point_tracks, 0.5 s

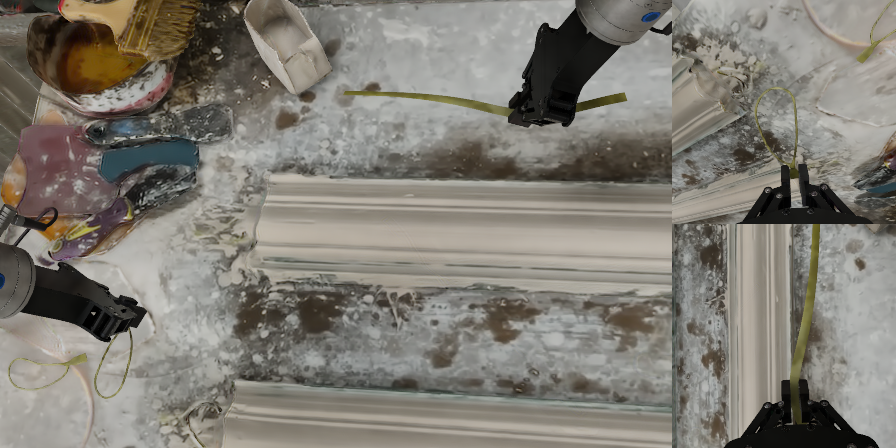R 160 -99 790, -28 40 87, 10 -89 44, 7. L -189 79 838, 49 24 84, -69 -48 54, 8. Camera 866, -20 -33 -92
0: (598.5, 25.0, 0.686)
1: (523.9, 121.5, 0.784)
2: (524.1, 94.6, 0.796)
10: (24.0, 287.2, 0.738)
11: (118.2, 303.2, 0.846)
12: (135.8, 319.8, 0.830)

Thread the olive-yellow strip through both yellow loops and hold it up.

0: (568.4, 57.0, 0.666)
1: (490.2, 156.7, 0.759)
2: (484.8, 133.0, 0.770)
10: (6.0, 290.2, 0.732)
11: (112.9, 304.5, 0.835)
12: (129.2, 313.4, 0.820)
